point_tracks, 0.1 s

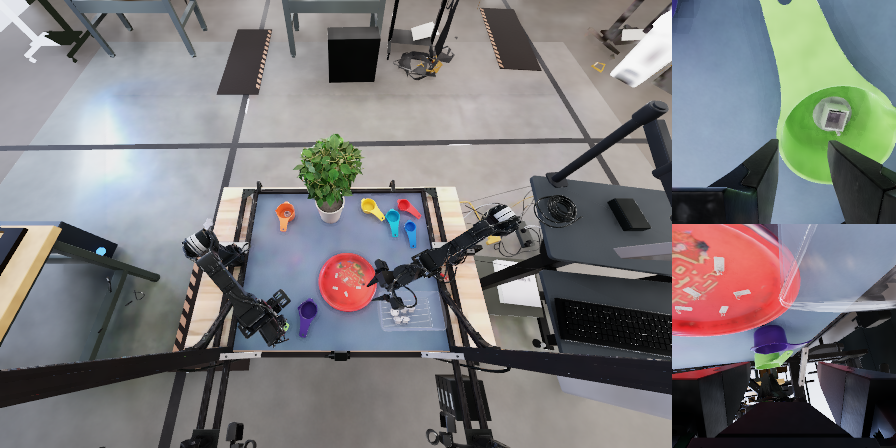R 135 254 875, -75 52 40, 25 79 -56, 52. L -253 337 891, -6 37 93, -74 61 -29, 26. Camera 1035, 0 -43 -90
0: (399.9, 278.4, 0.827)
1: (369.0, 283.3, 0.895)
2: (375.5, 301.6, 0.855)
10: (261.7, 312.3, 0.779)
11: (264.1, 317.3, 0.884)
12: (274.1, 308.7, 0.897)

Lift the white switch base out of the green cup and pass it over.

0: (399.3, 278.2, 0.829)
1: (368.4, 283.1, 0.897)
2: (374.6, 301.3, 0.855)
10: (261.0, 312.6, 0.779)
11: (263.2, 317.5, 0.884)
12: (273.3, 308.9, 0.897)
